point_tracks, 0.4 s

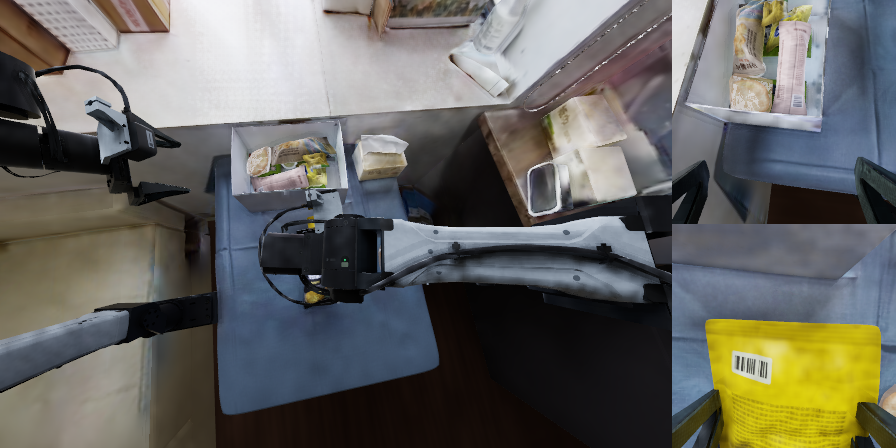R -19 26 438, -13 -12 98, 97 -21 10, 77. L -315 -114 370, 56 -8 83, 26 96 -8, 96. Camera 569, 6 -21 -98
0: (334.0, 248.0, 0.320)
1: (307.4, 239.7, 0.433)
2: (347.9, 230.9, 0.443)
10: (71.4, 152.2, 0.271)
11: (181.9, 194.3, 0.366)
12: (170.6, 139.0, 0.375)

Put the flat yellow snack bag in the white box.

0: (329.4, 237.1, 0.317)
1: (303.9, 230.9, 0.430)
2: (344.2, 222.3, 0.440)
10: (71.3, 152.2, 0.271)
11: (181.9, 194.5, 0.366)
12: (170.5, 138.7, 0.375)
